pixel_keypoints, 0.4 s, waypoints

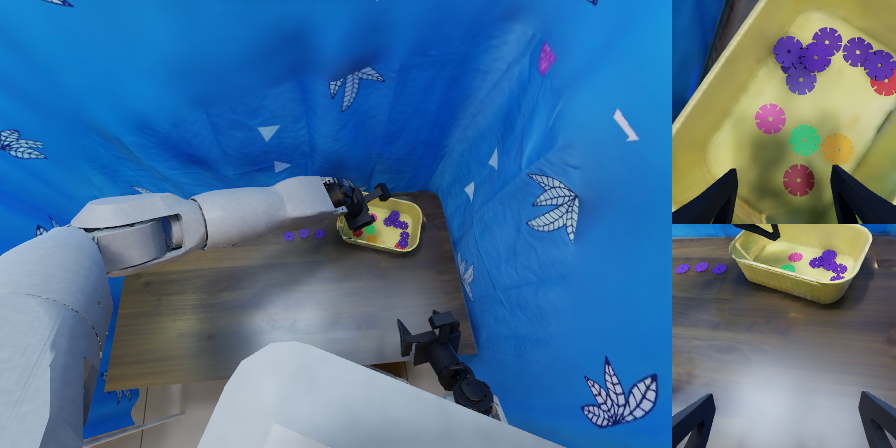R 193 225 781, -26 -49 83, 96 -18 20, 88. L 84 -27 963, 43 17 89, 35 87 -34, 58. Base. Head 20 66. Camera 968, 0 -39 -92

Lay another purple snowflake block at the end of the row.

R608706500559652499603634501 L542469515562503509552463512 B500500500
